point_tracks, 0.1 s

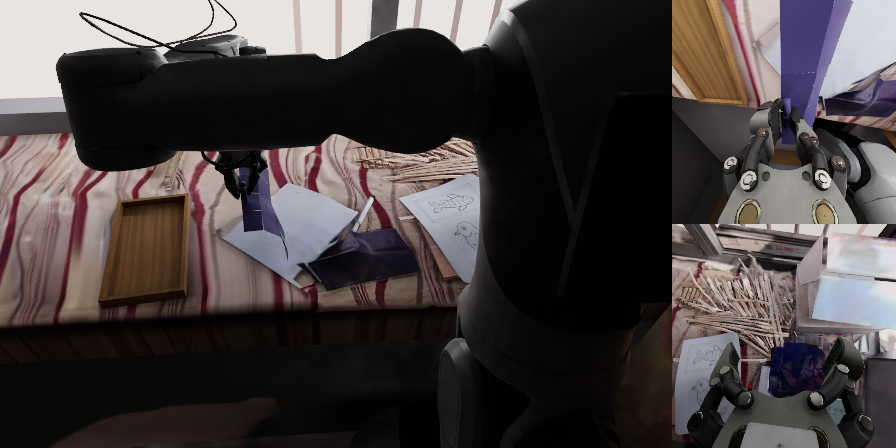R 516 -249 1074, -19 -13 97, 97 -17 17, 121. L -179 -67 954, -8 71 70, 97 -9 21, 9. Camera 795, 0 -71 -71
0: (612.6, 104.2, 0.958)
1: (543.1, 114.1, 1.063)
2: (600.4, 105.8, 1.086)
10: (241.0, 137.6, 0.870)
11: (251.5, 188.7, 0.957)
12: (236.5, 189.8, 0.951)

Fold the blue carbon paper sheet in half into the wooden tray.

10: (225.8, 139.3, 0.871)
11: (233.2, 190.9, 0.955)
12: (222.6, 191.4, 0.951)
